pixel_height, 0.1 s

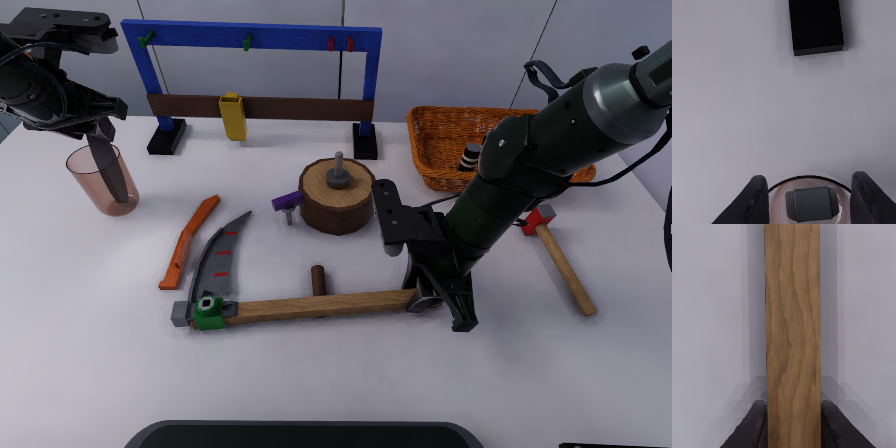R 115 419 241, -27 96 -7, -11 4 99, 20. L -328 307 429, 1 86 50, 100 2 -5, 36. Camera 439, 2 76 65, 100 -3 0

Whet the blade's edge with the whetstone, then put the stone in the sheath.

R414296020500500500480 L092130132500500500464
